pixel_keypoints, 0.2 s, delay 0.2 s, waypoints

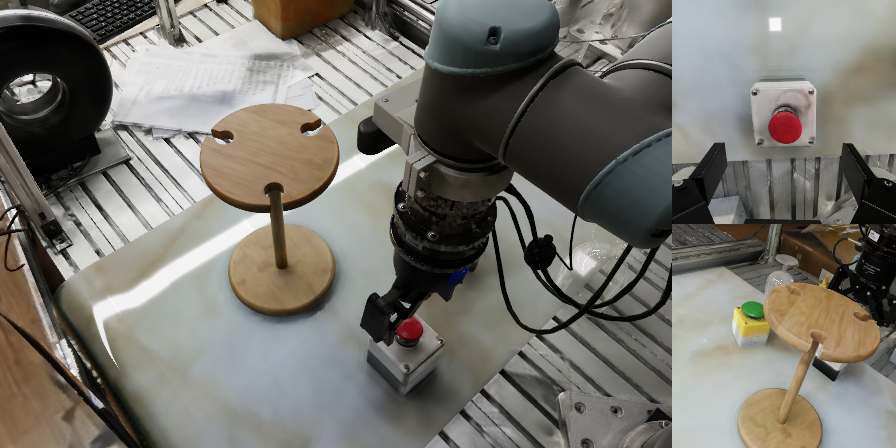R 91 107 660, -2 60 80, 78 -49 39, 87. Camera 718, 2 -60 -80

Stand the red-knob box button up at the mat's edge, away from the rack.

R587592568541706560603631557
